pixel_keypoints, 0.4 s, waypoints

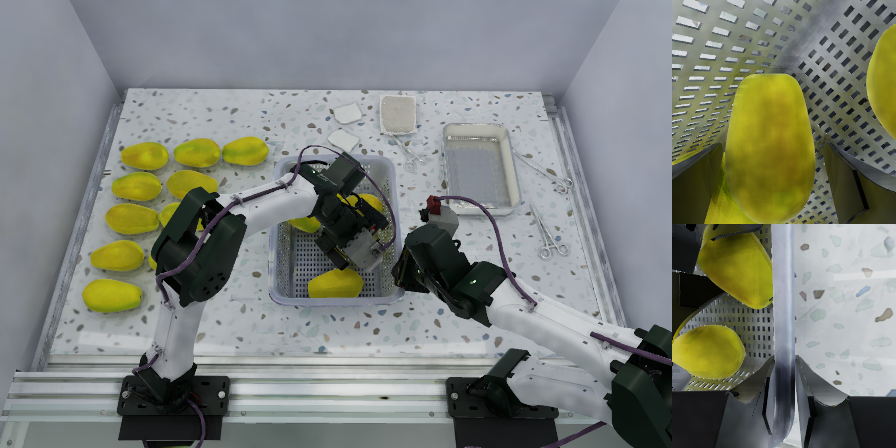R 126 88 942, -26 -23 94, 94 15 30, 14. L 47 34 1031, 53 52 67, -70 71 0, 80. Camera 962, 0 -49 -87

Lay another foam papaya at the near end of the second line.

R591601500559567502569568498 L492478500506548500537501501
